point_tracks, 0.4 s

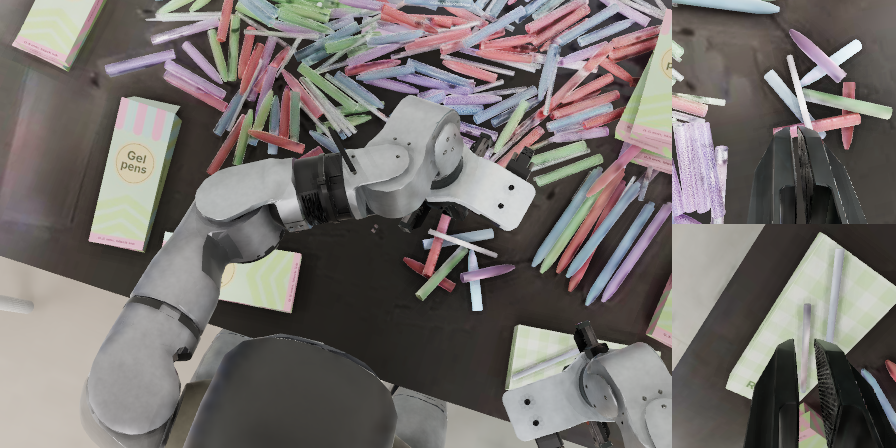R 243 166 861, -2 18 98, -36 -92 16, 10. L 133 -10 878, 33 39 86, -50 85 -19, 3. Camera 951, 0 -16 -99
0: (611.7, 386.4, 0.743)
1: (577.7, 398.9, 0.858)
2: (566.2, 371.6, 0.863)
10: (437.5, 163.1, 0.775)
11: (457.8, 223.5, 0.876)
12: (468.0, 205.4, 0.880)

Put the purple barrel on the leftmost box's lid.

0: (611.9, 386.4, 0.743)
1: (577.7, 398.3, 0.858)
2: (566.6, 372.1, 0.863)
10: (421.8, 156.2, 0.777)
11: (438.1, 216.3, 0.882)
12: (453.6, 188.1, 0.887)
